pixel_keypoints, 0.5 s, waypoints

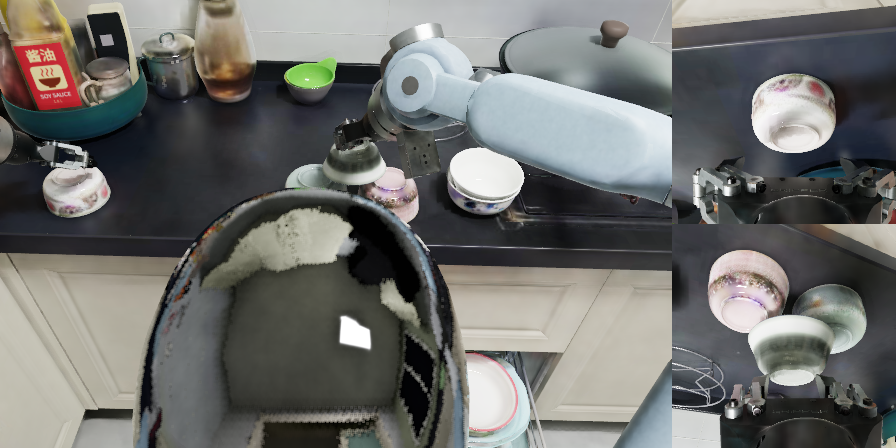R 30 -131 855, -24 5 97, -94 25 -25, 53. L -453 -104 899, 7 4 100, -99 -10 7, 103. Camera 631, 2 -72 -69

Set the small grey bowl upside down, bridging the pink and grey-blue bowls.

R543351499528374493511380505 L186390502196403501268413503
